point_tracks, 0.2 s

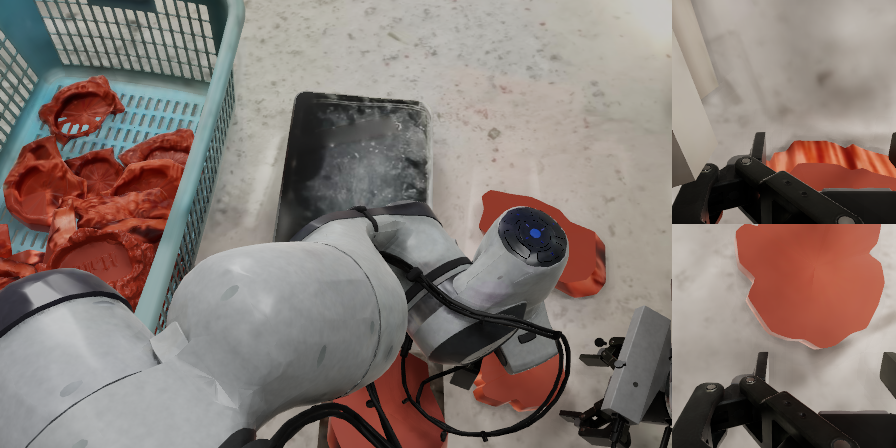R 328 225 928, -48 16 86, 45 -79 40, 81. L 187 172 948, -1 48 88, 38 -81 44, 88. Camera 954, 0 -46 -89
0: (651.7, 392.1, 0.824)
1: (562.8, 421.0, 0.907)
2: (585.8, 355.4, 0.948)
10: (486.7, 315.7, 0.843)
11: (480.0, 312.7, 0.972)
12: (457.2, 381.5, 0.924)

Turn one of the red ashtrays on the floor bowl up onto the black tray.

0: (646.0, 391.1, 0.834)
1: (559.4, 421.8, 0.916)
2: (581.2, 357.0, 0.958)
10: (483.9, 322.4, 0.862)
11: (477.7, 316.6, 0.992)
12: (456.9, 385.3, 0.945)
